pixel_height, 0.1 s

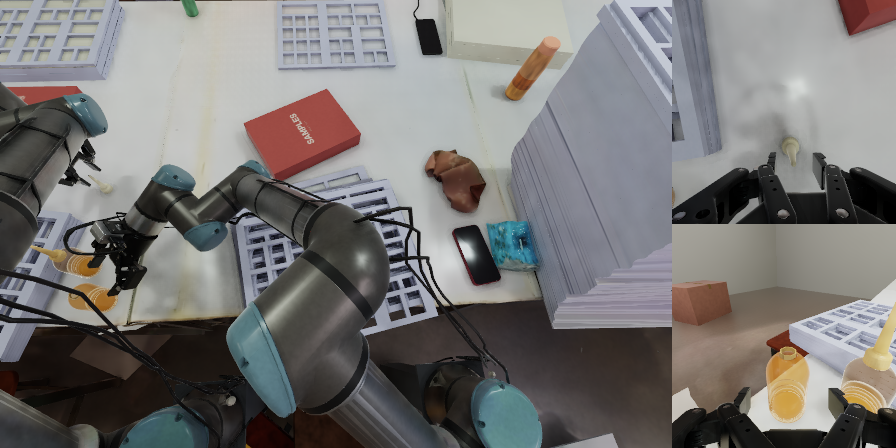R -512 720 145, -63 47 -62, -70 0 72, 84. L -630 727 428, 0 100 0, 27 0 96, 44. Camera 804, 4 93 38, 100 -4 0

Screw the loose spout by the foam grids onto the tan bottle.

R095292064500500500499 L100184034500500500499
